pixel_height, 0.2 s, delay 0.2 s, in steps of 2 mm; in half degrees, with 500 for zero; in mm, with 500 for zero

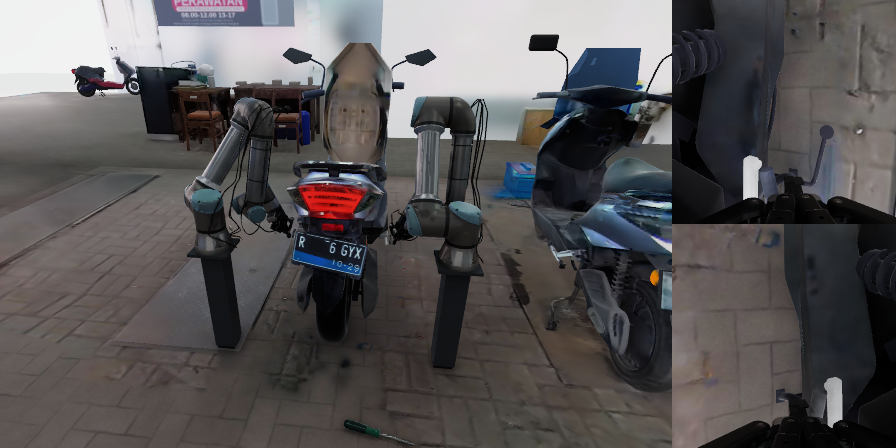R 282 840 1583, -34 91 21, -92 -37 12, 0. L -233 836 1646, 39 92 11, -92 37 11, 0. Camera 1261, 0 43 90, 100 0 0

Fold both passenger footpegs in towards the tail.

R395242211500500500501 L289235212500500500501
